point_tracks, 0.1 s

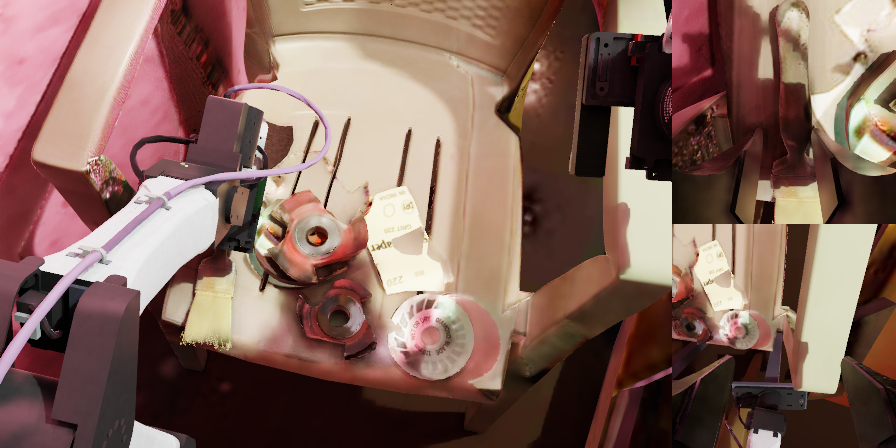R 243 -54 537, 2 -12 99, 100 5 -1, 87. L -149 10 827, -12 -2 99, 97 20 12, 40. Camera 801, 0 -37 -93
0: (714.5, 162.2, 0.418)
1: (567.6, 154.7, 0.538)
2: (698.9, 161.7, 0.537)
10: (211.9, 235.1, 0.708)
11: (241.4, 236.8, 0.831)
12: (194.3, 227.2, 0.824)

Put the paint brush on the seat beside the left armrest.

0: (714.5, 162.2, 0.418)
1: (567.6, 154.8, 0.538)
2: (698.9, 161.8, 0.537)
10: (212.4, 232.4, 0.706)
11: (242.2, 232.8, 0.829)
12: (194.5, 223.3, 0.821)
